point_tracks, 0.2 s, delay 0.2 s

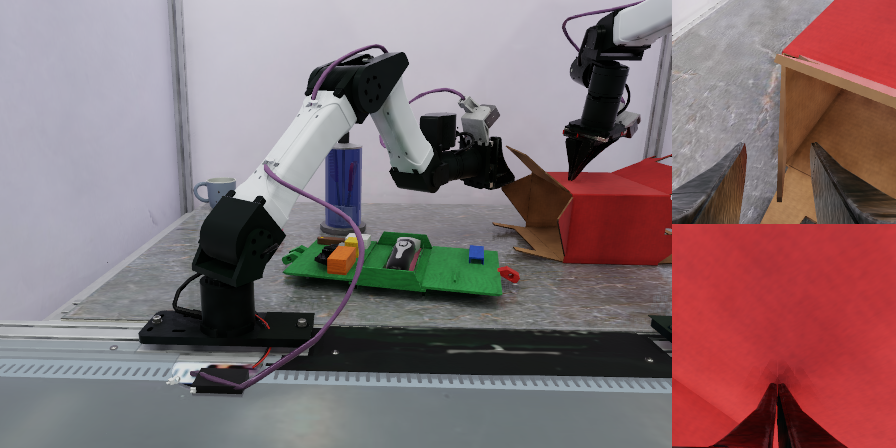R 454 -97 961, -1 88 47, 60 38 -70, 0. L 343 -102 1034, 88 -18 45, 48 26 -84, 29. Camera 300, 0 -96 -26
0: (590.8, 110.5, 0.905)
1: (570.2, 171.3, 0.968)
2: (580.0, 174.6, 0.954)
10: (458.8, 182.3, 0.981)
11: (513.3, 176.4, 1.014)
12: (494.9, 172.0, 1.055)

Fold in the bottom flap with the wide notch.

0: (591.5, 115.8, 0.907)
1: (571.9, 176.9, 0.967)
2: (581.9, 180.0, 0.953)
10: (464.5, 194.5, 0.995)
11: (517.9, 192.2, 1.030)
12: (499.5, 187.9, 1.072)
